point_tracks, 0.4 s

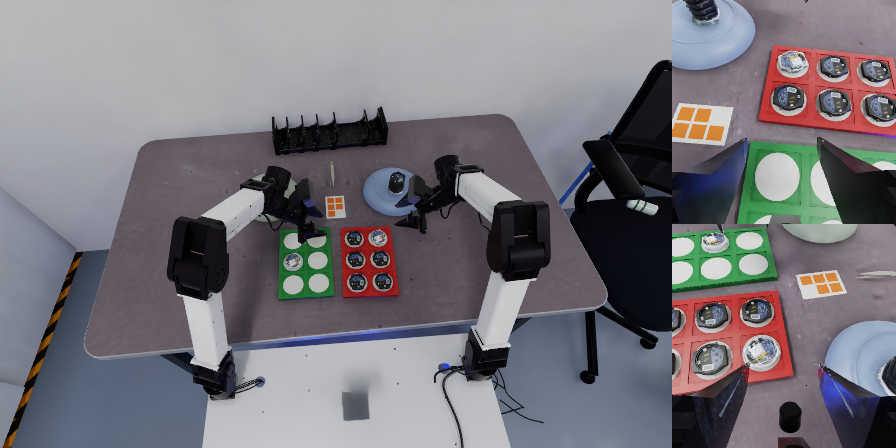R 175 -26 1002, -68 32 66, 13 -83 54, 60. L -43 2 992, 70 31 64, 15 81 -56, 60. Camera 919, -1 -55 -83
0: (435.8, 199.0, 0.923)
1: (398.2, 226.8, 0.981)
2: (399.3, 203.4, 1.024)
10: (286.2, 210.3, 0.916)
11: (322.5, 236.8, 0.970)
12: (318.8, 213.3, 1.015)

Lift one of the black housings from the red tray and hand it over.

0: (428.4, 215.9, 0.913)
1: (394.0, 248.9, 0.959)
2: (389.2, 223.7, 1.004)
10: (286.3, 210.4, 0.915)
11: (322.6, 236.9, 0.970)
12: (318.7, 213.1, 1.015)
